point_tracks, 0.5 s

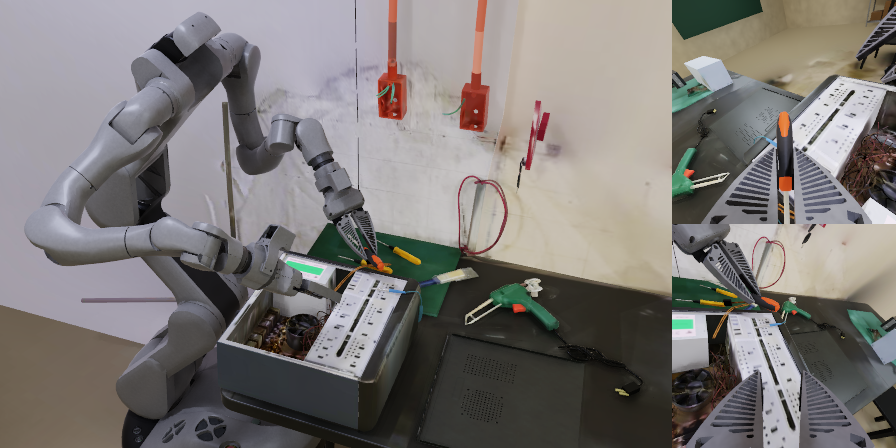R -20 156 1644, 69 35 64, 66 7 -75, 51. L 80 69 1819, 44 87 -21, -89 40 -20, 18. Camera 1325, 0 -83 -56
0: (286.8, 278.9, 1.567)
1: (316.5, 293.1, 1.670)
2: (337.5, 297.6, 1.617)
10: (346.8, 209.5, 1.844)
11: (361.8, 255.7, 1.815)
12: (375.8, 249.3, 1.822)

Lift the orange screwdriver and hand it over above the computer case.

0: (316.4, 281.0, 1.530)
1: (330.6, 300.3, 1.641)
2: (359.5, 297.5, 1.607)
10: (351.0, 229.1, 1.749)
11: (359.7, 279.9, 1.725)
12: (370.0, 276.9, 1.722)
